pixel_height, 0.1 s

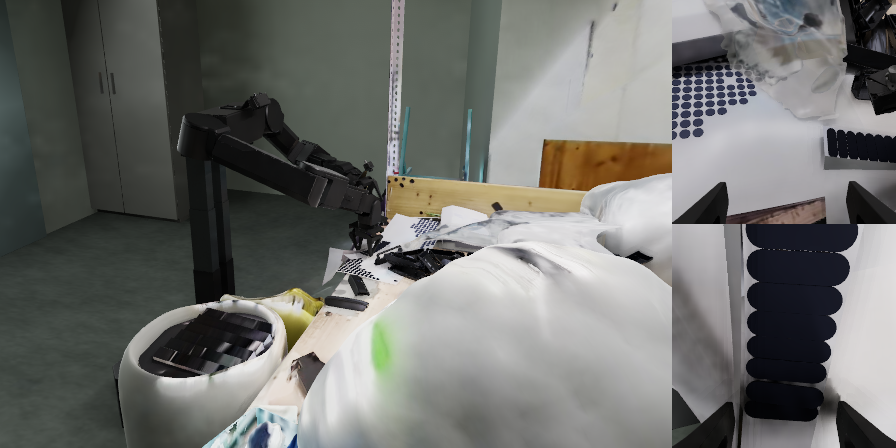R 97 777 1869, -4 100 4, 77 6 -64, 51. L 139 661 2055, 66 50 -55, -64 0 -77, 59. Camera 795, 0 34 94, 100 0 0

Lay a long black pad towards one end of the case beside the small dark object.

R364252014501499502501 L375201134500500500501
